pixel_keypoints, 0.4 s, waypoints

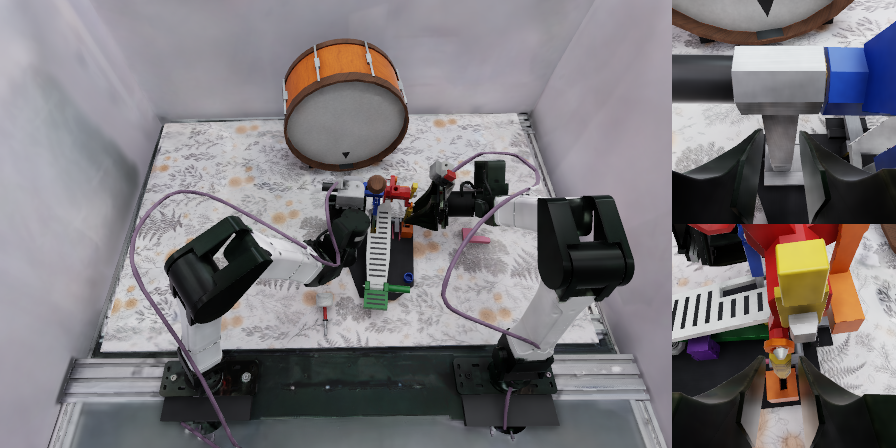R 177 -24 901, -95 -1 32, 20 -80 57, 25. L 29 -40 913, 9 -70 71, 100 7 -6, 30. Camera 853, -2 -51 -86

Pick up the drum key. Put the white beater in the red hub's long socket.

R638486492584495496585477492 L504547452520494462499491463
